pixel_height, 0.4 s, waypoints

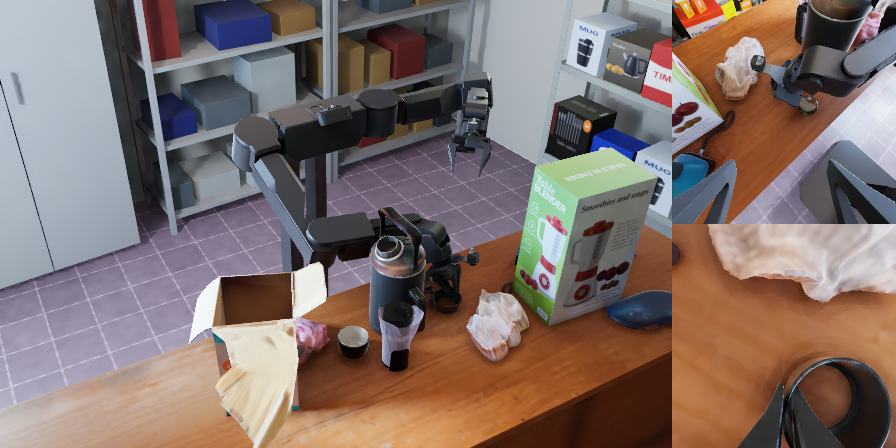R 315 1211 1443, 38 86 -33, -51 -11 -85, 6. L 355 960 1660, -19 67 -72, -97 -1 24, 68. Base. Camera 1235, 0 56 83, 100 0 0

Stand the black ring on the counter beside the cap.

R454294021499500501517 L466171275500500500501 B500500500
